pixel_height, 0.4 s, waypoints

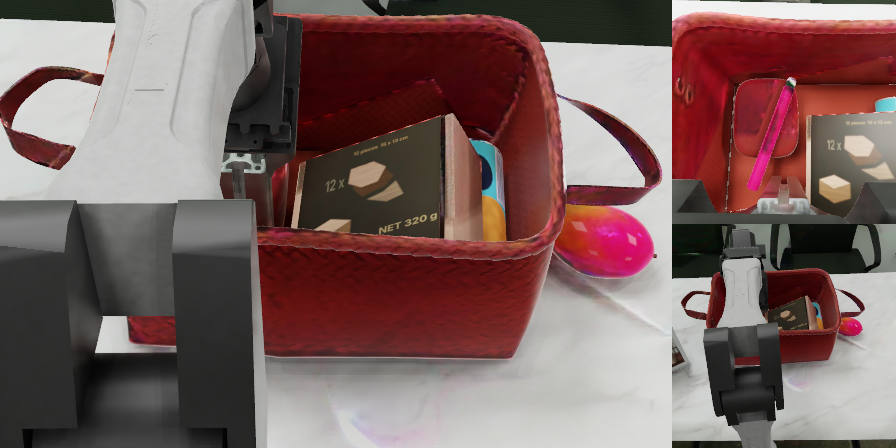R -72 547 521, 2 86 52, 100 0 -5, 37. Camera 711, 0 76 65, 100 0 0

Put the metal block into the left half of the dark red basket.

R240170157508501499463
